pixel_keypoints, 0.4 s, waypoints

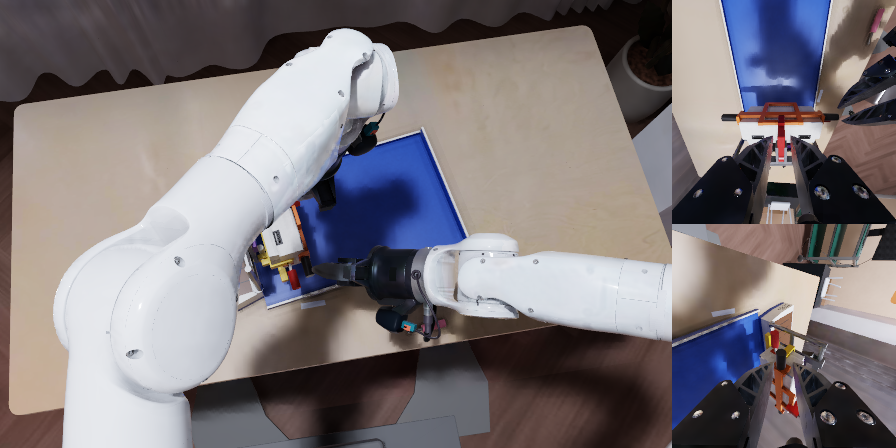R -16 65 854, -82 1 57, -57 -8 -82, 23. L -58 -51 821, -25 40 88, 31 90 -31, 18. Camera 999, 0 -32 -95

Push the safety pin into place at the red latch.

R587597509536596525520581540 L476382499462465498453427499
